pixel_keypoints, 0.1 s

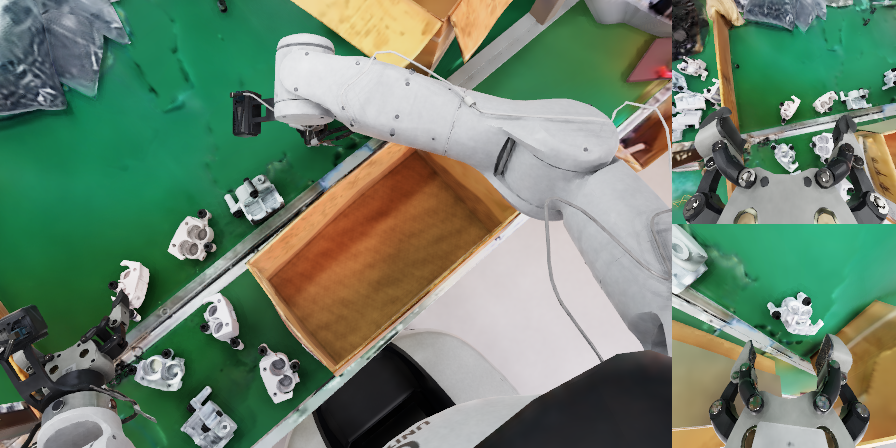R -39 -185 912, -2 -2 100, 0 -100 -2, 90. L -342 123 699, -38 -58 72, 87 -48 8, 120. Camera 958, 0 -22 -98

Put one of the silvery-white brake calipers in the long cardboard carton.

R474319495489370501467284487
